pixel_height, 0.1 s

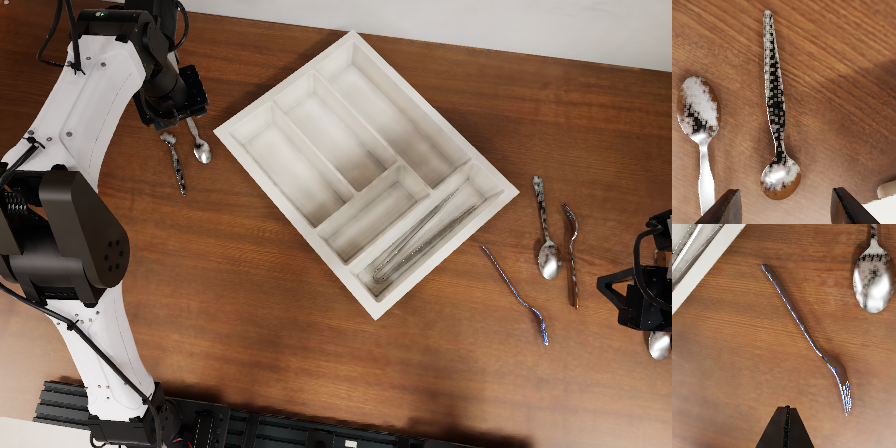R 344 543 70, -27 91 32, 96 29 -3, 0. L -253 656 373, -6 99 15, 93 0 38, 37. Camera 747, 0 96 27, 100 0 0

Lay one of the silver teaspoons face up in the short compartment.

R607285204 L182115088500498501499
